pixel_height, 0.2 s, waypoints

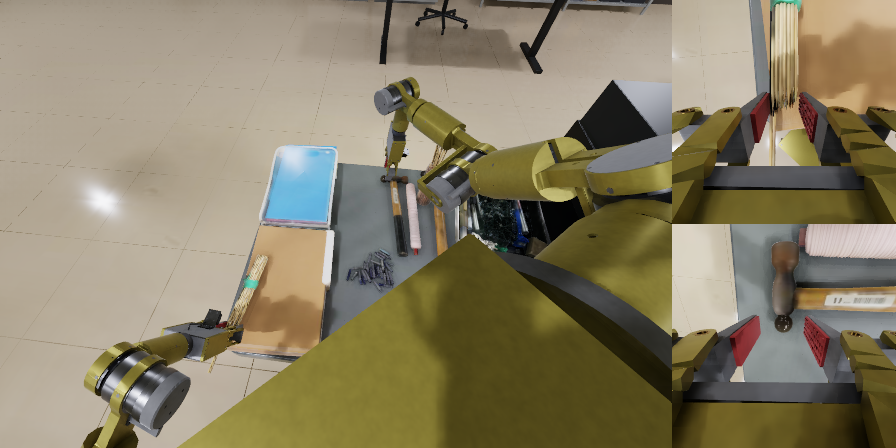R 192 763 782, 0 99 15, -2 15 -99, 50. L -258 732 206, 8 91 40, 98 0 -20, 33. Base. Head -35 54. Camera 823, 0 81 58, 100 0 0

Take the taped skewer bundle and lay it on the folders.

R388171061500500500501 L230329092500499500467 B500500501 E500500
